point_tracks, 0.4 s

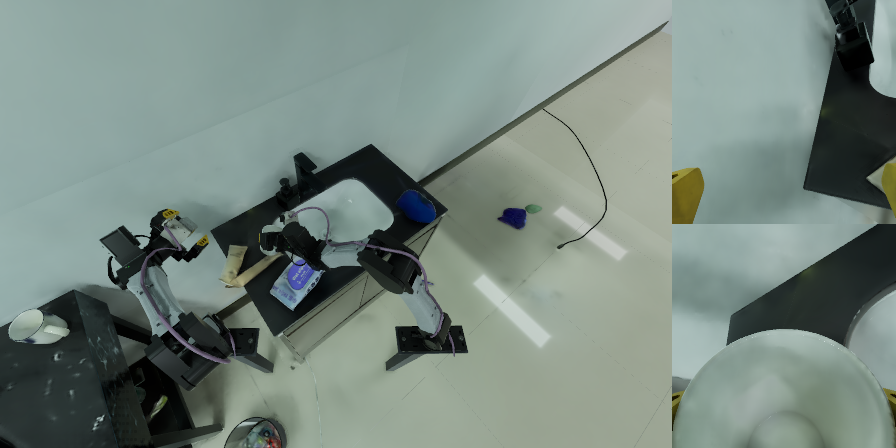R -212 38 986, -72 -25 65, 69 -8 72, 83. L -423 8 829, 31 -55 78, 71 68 19, 94. Camera 943, 1 -53 -85
0: (296.3, 245.6, 0.908)
1: (261.4, 236.8, 0.949)
2: (286.5, 233.6, 1.024)
10: (156.7, 252.5, 0.735)
11: (205.4, 239.7, 0.840)
12: (173.5, 213.2, 0.818)

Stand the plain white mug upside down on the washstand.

0: (321.6, 241.2, 0.839)
1: (288.6, 217.8, 0.870)
2: (300.3, 229.8, 0.937)
10: (193.4, 247.4, 0.782)
11: (241.8, 241.7, 0.862)
12: (223.5, 208.2, 0.816)
